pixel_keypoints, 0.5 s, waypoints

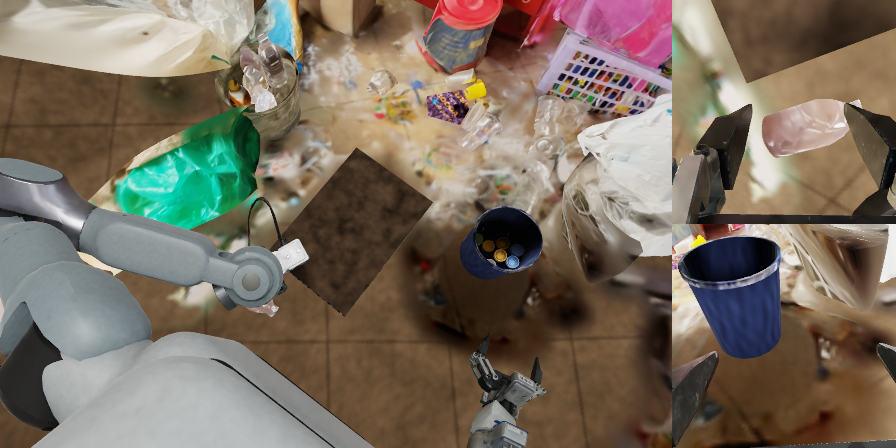R 357 244 944, 42 -64 64, 88 45 -13, 101. L -141 101 1022, -4 6 100, 50 87 -4, 60. Camera 1193, 0 -28 -96

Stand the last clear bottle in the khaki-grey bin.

R664758500648659500704702500 L440643553436662543445606549
